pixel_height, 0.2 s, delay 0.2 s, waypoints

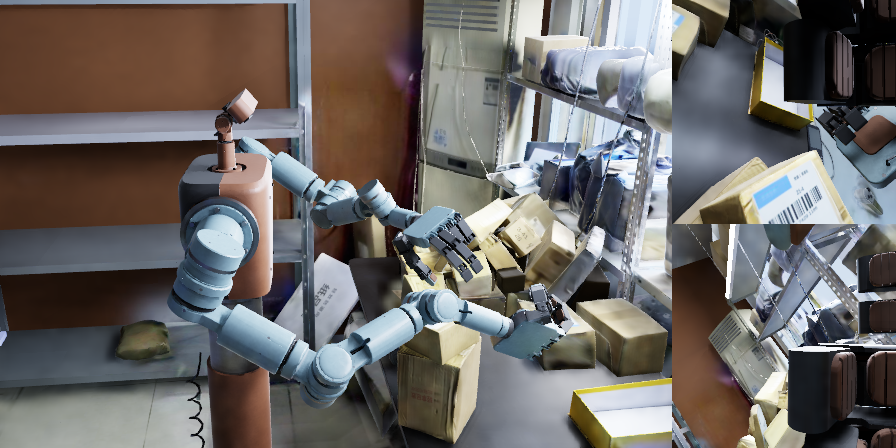R 435 636 1302, 7 -48 88, -55 -75 -36, 42, tips -73 -72 109, -80 -123 116, -58 -137 114, -14 -82 62, 5 -91 50. L 253 623 1384, 46 89 -7, 62 -37 -69, 121, tips -79 55 118, -106 190 104, -82 202 100, -12 83 62, 8 91 51. Base. Head 0 50. Camera 966, 0 34 94, 100 0 0

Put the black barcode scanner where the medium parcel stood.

R542295330500500500503t500500500i500500500m500501500r500500500l500500499 L453271346496495496502t501500500i501499501m501499501r500500499l500500499 B500500500 E500498
